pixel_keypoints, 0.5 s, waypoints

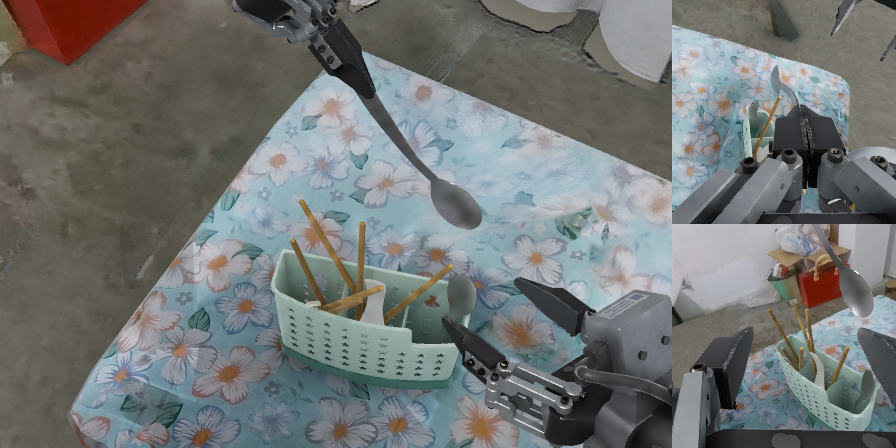R 108 58 599, -58 -47 67, 82 -35 46, 69. L 22 -103 630, 61 74 30, -35 59 -73, 3. Camera 868, 0 -56 -83

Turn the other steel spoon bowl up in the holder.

R848717488660594456716536460 L363203576485345509495331505
